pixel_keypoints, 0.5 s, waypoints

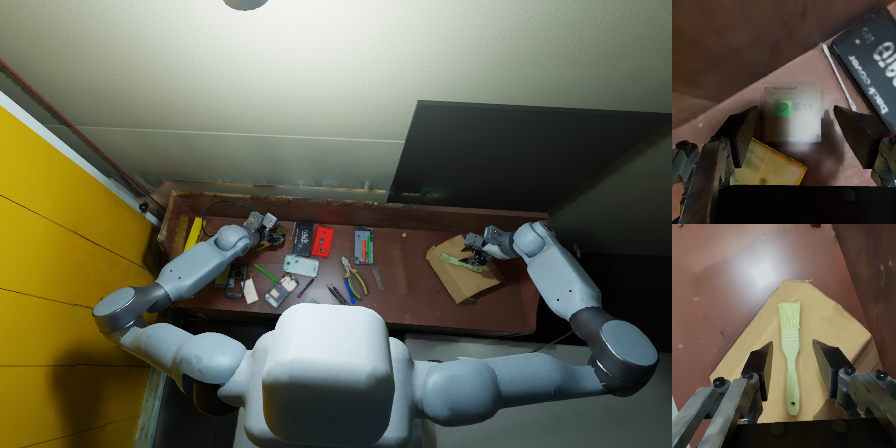R 432 109 1251, -33 22 92, 35 -87 34, 38. L -222 26 1392, 30 -9 95, 82 53 -21, 67. Camera 1331, 0 -36 -93

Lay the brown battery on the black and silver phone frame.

R650539500623561499627534501 L427516507449519508433503506
